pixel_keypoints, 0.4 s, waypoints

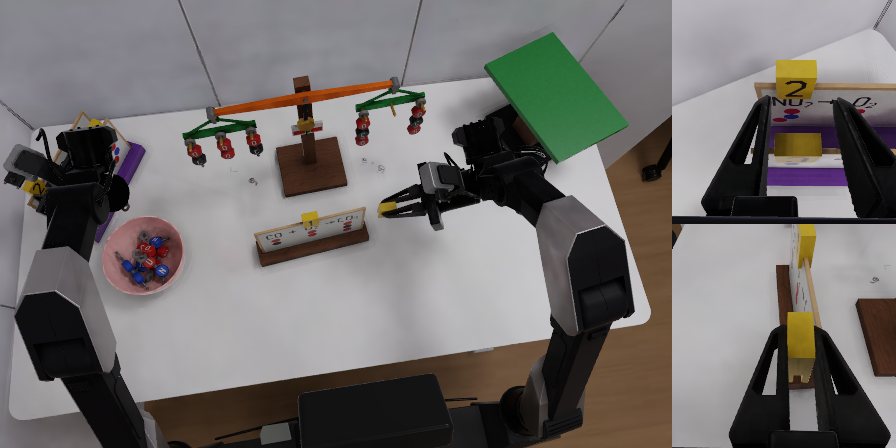R 89 -27 829, -93 24 28, -16 -94 29, 14. L -493 -63 841, -82 -9 56, 31 -90 31, 41. Camera 944, 0 -32 -95

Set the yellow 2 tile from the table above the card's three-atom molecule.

R583430496516476494513459489 L250451500222420501202471499
